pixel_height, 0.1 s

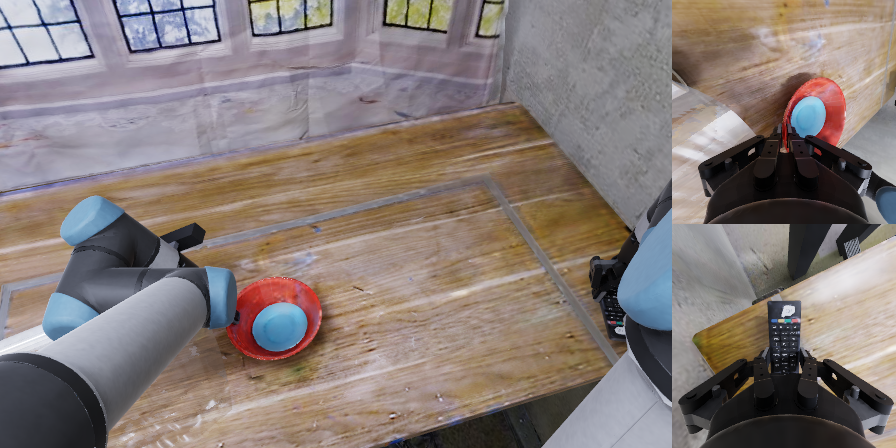R 486 718 435, 1 100 -1, -99 1 15, 44. L -186 738 406, 51 86 -3, 86 -51 -4, 6. Camera 793, 0 77 64, 100 0 0

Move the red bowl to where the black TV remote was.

R615295075500500500460 L231309077500501500494
